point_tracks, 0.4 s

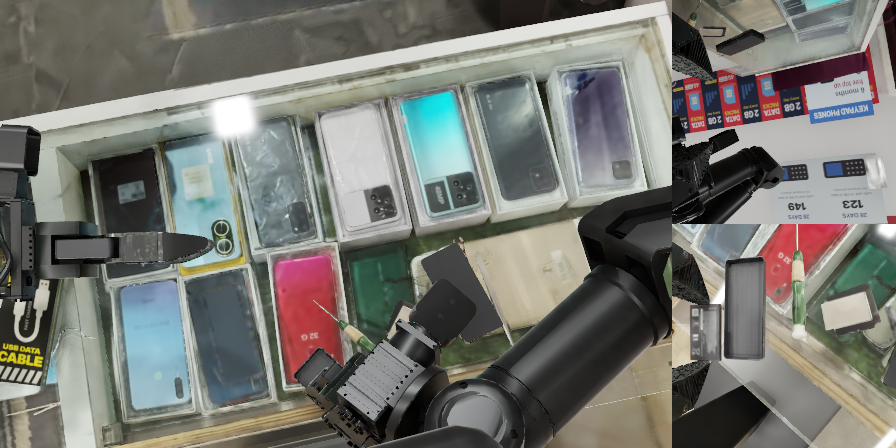R 13 219 976, -12 35 93, 75 65 -15, 53. L -127 23 892, 100 -3 4, 3 -6 -100, 58. Camera 1054, 0 -23 -97
0: (363.7, 405.6, 0.865)
1: (322.8, 400.8, 0.982)
2: (372.4, 445.5, 0.971)
10: (88.9, 250.5, 0.887)
11: (205.0, 245.8, 0.853)
12: (213.4, 248.6, 0.931)

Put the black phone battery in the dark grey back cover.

0: (357.6, 380.2, 0.891)
1: (322.8, 381.2, 1.007)
2: (362.8, 418.1, 0.998)
10: (88.7, 250.6, 0.887)
11: (204.9, 245.9, 0.853)
12: (213.3, 248.6, 0.931)
